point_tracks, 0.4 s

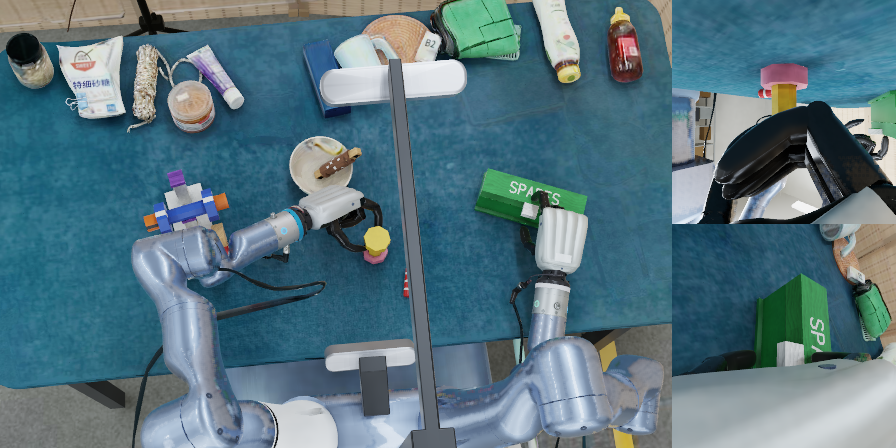R 348 -17 1501, -39 -41 82, 23 -91 -35, 50, tips -8 89 125, -23 128 146, -25 79 89, -39 79 74, -58 82 68. L 61 26 1501, 73 63 25, 57 -77 28, 37, tips 4 93 125, 24 123 145, 24 77 86, 39 75 74, 56 75 66. Camera 1474, 0 -35 -94
0: (571.8, 243.5, 1.402)
1: (524.0, 232.5, 1.513)
2: (536.0, 196.7, 1.488)
3: (-0.008, 0.089, 0.125)
4: (-0.023, 0.128, 0.146)
5: (-0.025, 0.079, 0.089)
6: (-0.039, 0.079, 0.074)
7: (-0.058, 0.082, 0.068)
10: (320.9, 195.8, 1.471)
11: (378.9, 226.4, 1.509)
12: (361.1, 251.1, 1.493)
13: (0.004, 0.093, 0.125)
14: (0.024, 0.123, 0.145)
15: (0.024, 0.077, 0.086)
16: (0.039, 0.075, 0.074)
17: (0.056, 0.075, 0.066)

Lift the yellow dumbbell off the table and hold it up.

0: (571.7, 243.5, 1.402)
1: (524.1, 232.1, 1.512)
2: (535.9, 197.1, 1.489)
3: (-0.008, 0.088, 0.125)
10: (324.1, 199.9, 1.477)
11: (383.0, 228.8, 1.516)
12: (363.0, 256.5, 1.498)
14: (0.024, 0.122, 0.145)
